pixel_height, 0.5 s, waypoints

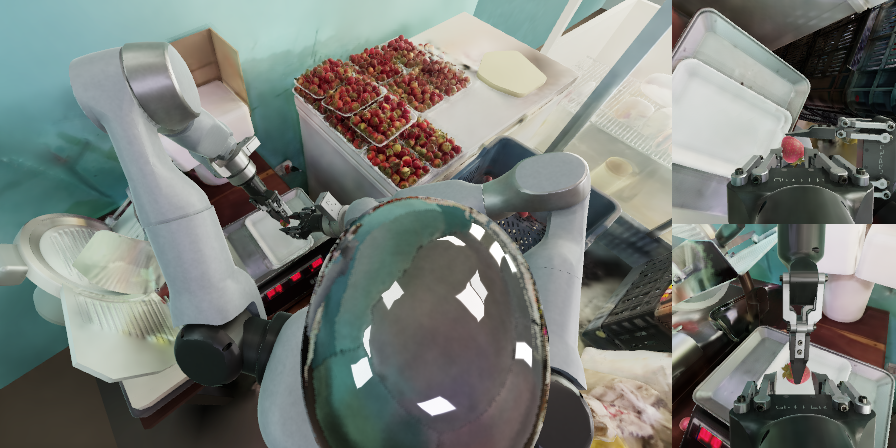R -146 797 463, -72 61 34, 42 0 91, 43. L -148 792 469, 46 86 -22, 78 -51 -36, 26. Camera 1045, 0 87 50, 100 0 0

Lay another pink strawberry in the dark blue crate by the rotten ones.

R285222247500501501490 L285221253500500500499
